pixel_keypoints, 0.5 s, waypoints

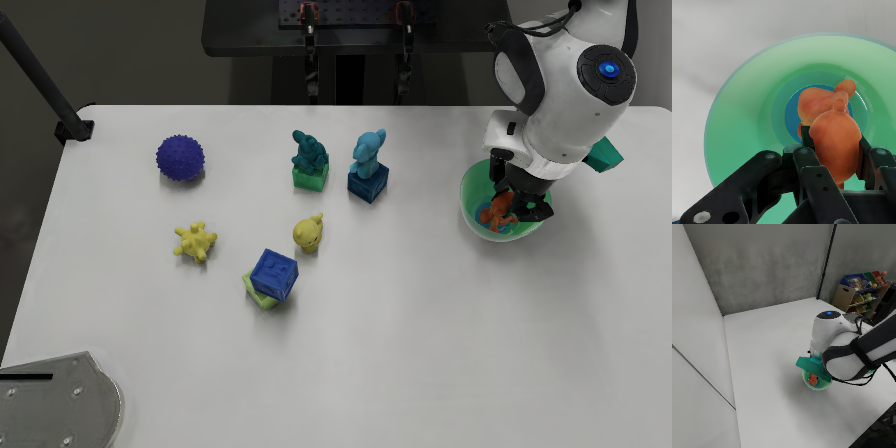R 285 -33 889, -3 39 92, 45 83 -33, 30. Camera 836, 0 -46 -89

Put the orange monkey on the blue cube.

R706374403671429410678444420
